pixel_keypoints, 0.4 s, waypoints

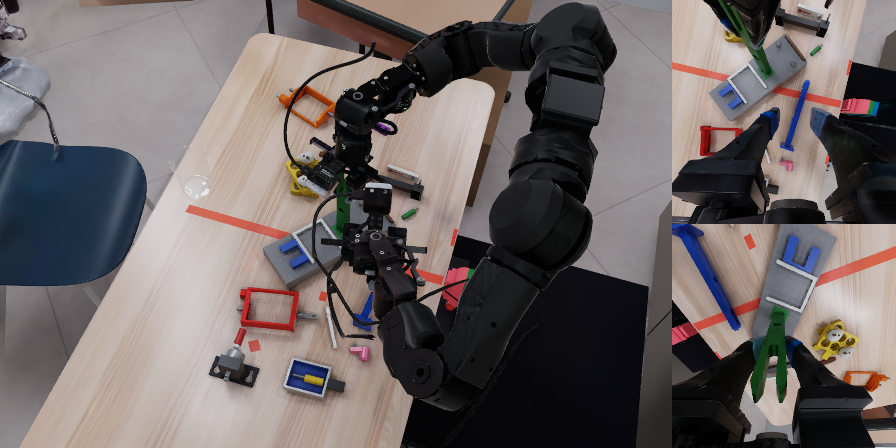R 14 -55 1231, -11 65 76, -79 -52 33, 22. L 64 27 1146, 6 -9 99, 100 9 -5, 34. Camera 1151, 0 -54 -84

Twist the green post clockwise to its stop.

R518385498511461502505449498 L538537500556526500521522500
